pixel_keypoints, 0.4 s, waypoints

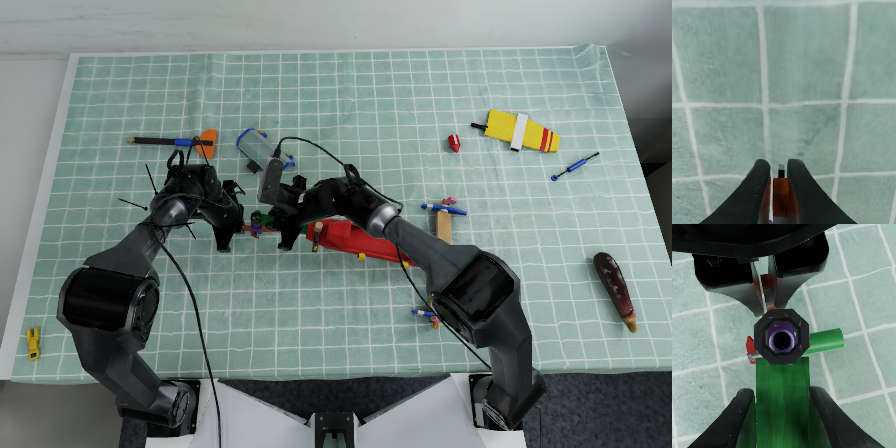R -124 -8 885, -61 18 77, 17 -92 35, 22. L -204 8 940, 14 34 93, 0 -94 35, 6. Camera 928, 0 -36 -93

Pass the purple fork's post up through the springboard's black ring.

R471475500436504503439485497 L381470487404497488403510490
